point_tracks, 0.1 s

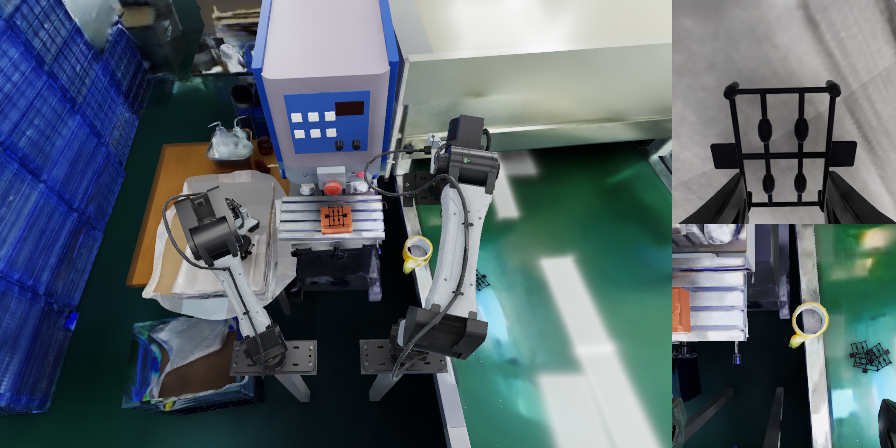R 206 -63 772, 1 7 100, 100 -1 -1, 98. L -305 91 1126, 6 52 85, 87 39 -30, 40. Camera 1106, -1 -52 -85
0: (448.4, 184.6, 0.652)
1: (404.1, 195.0, 0.773)
2: (459.0, 194.7, 0.771)
10: (227.3, 233.7, 1.024)
11: (246.8, 256.8, 1.117)
12: (231.8, 248.9, 1.135)

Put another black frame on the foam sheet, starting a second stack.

0: (448.4, 184.6, 0.652)
1: (404.1, 195.0, 0.773)
2: (458.9, 194.7, 0.771)
10: (227.3, 233.4, 1.024)
11: (243.7, 255.9, 1.120)
12: (231.1, 249.1, 1.133)
